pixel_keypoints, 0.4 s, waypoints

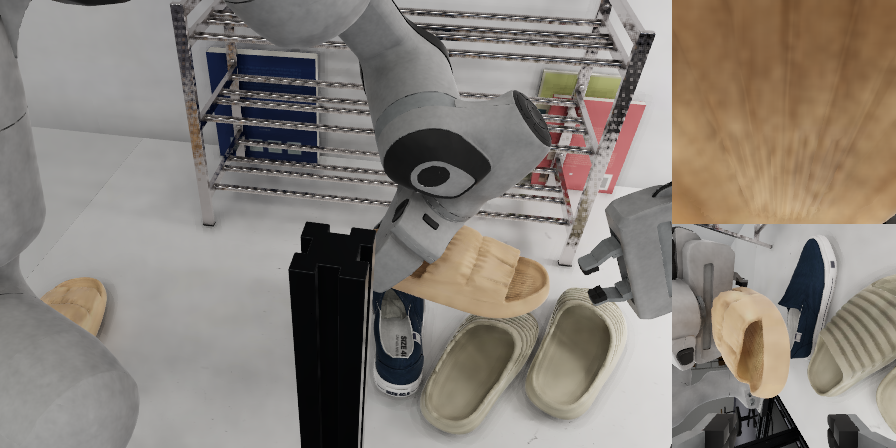R 314 68 715, -88 43 19, 45 64 62, 51. L 48 36 789, -55 51 66, -34 58 -74, 76. Camera 704, 0 -77 -64

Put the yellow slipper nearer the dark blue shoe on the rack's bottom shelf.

R852521500751555498761609502 L608463492541544525557508482
